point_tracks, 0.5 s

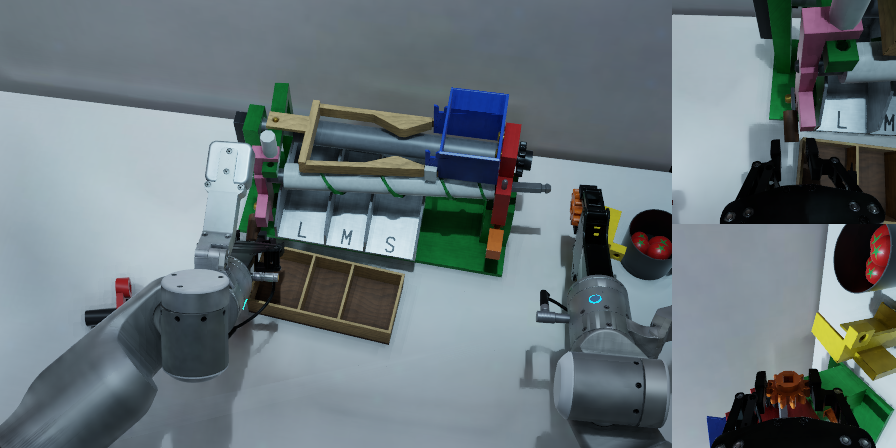R 265 -11 1045, 12 -60 79, 0 80 60, 38. L -98 19 1099, 9 -27 96, 100 5 -8, 23. Camera 1043, 0 -49 -87
0: (596.4, 287.5, 0.950)
1: (590.3, 191.3, 1.027)
2: (582.0, 235.5, 1.062)
10: (226.5, 276.2, 0.984)
11: (266.8, 242.1, 1.097)
12: (228.7, 240.3, 1.101)

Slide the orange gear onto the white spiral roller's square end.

0: (585.1, 278.3, 0.967)
1: (578.7, 192.0, 1.049)
2: (576.0, 206.2, 1.062)
10: (226.5, 276.3, 0.984)
11: (266.9, 242.2, 1.097)
12: (228.7, 240.3, 1.101)
